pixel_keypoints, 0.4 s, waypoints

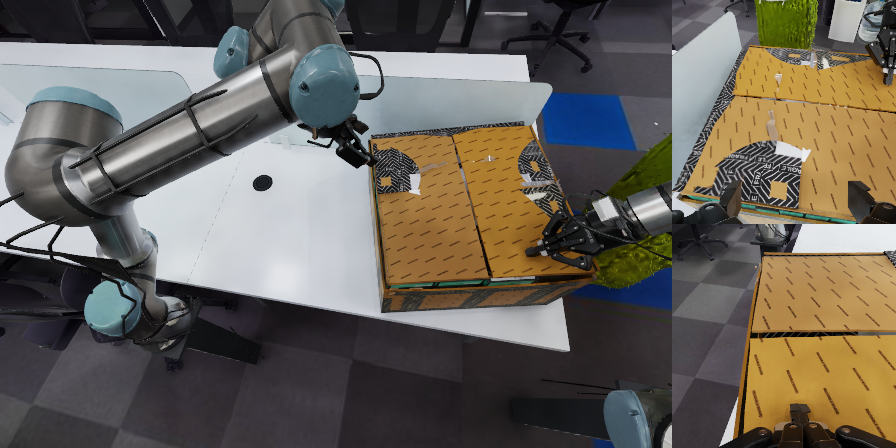R 417 60 648, -57 41 71, -2 -87 49, 0. L 71 -161 639, 70 25 67, 17 85 -50, 87. Camera 879, -10 -48 -87

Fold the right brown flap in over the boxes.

R811483404738545399726504433 L493344501540416498528357503
